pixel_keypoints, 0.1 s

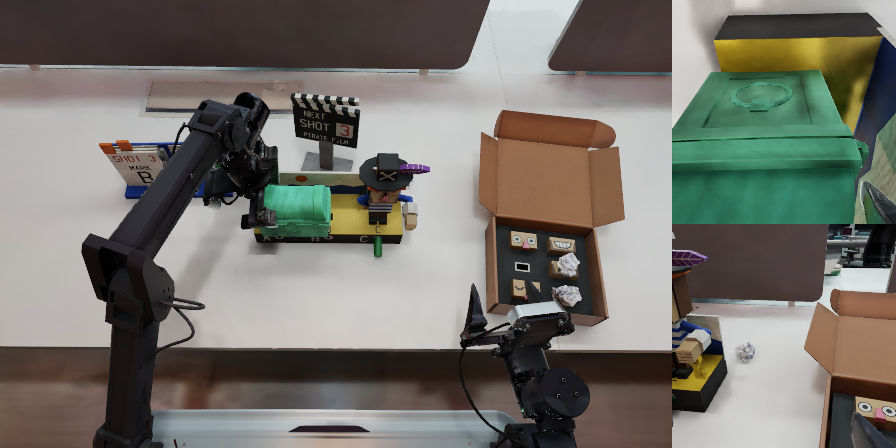R 267 106 744, -12 -86 50, 99 -9 9, 88. L -118 -41 871, 26 43 87, -2 -90 44, 87. Camera 876, 1 -46 -89

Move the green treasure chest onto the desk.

R688709500 L419425521442437521440513518
